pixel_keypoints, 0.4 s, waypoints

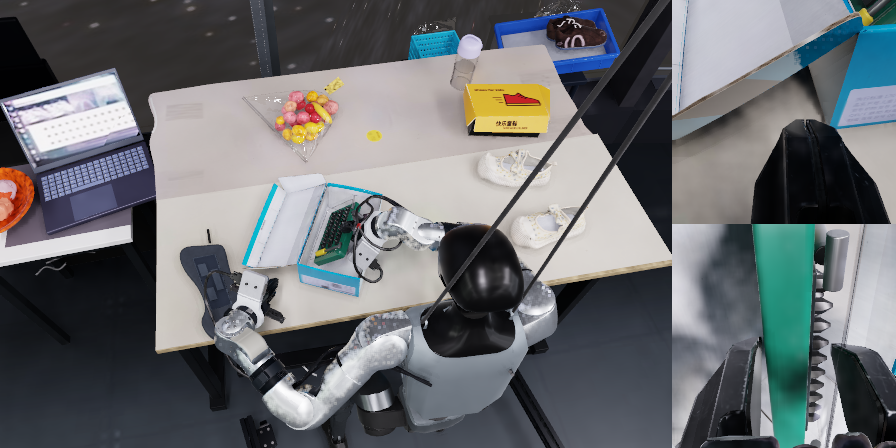R 25 21 1186, -59 13 80, -71 -55 -43, 29. L -131 124 1121, 39 -49 78, 91 35 -23, 0. Camera 1088, 0 -55 -84

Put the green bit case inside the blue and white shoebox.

R544502500518521503499499495 L410638500443589500435584500
